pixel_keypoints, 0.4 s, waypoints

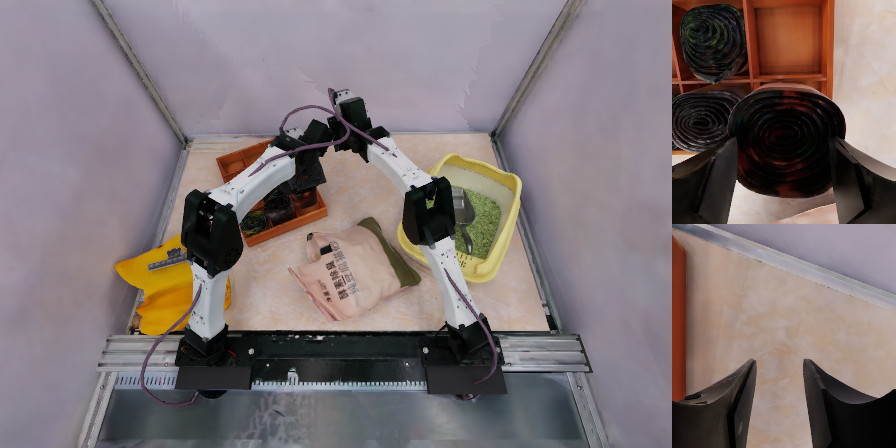R 19 -272 1011, -28 -40 87, 93 -33 14, 39. L -101 -114 920, -21 -5 98, 93 -33 19, 66. Camera 874, -4 -50 -87

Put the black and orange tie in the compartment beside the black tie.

R518384500496378500515369501 L473440505474441499460448508
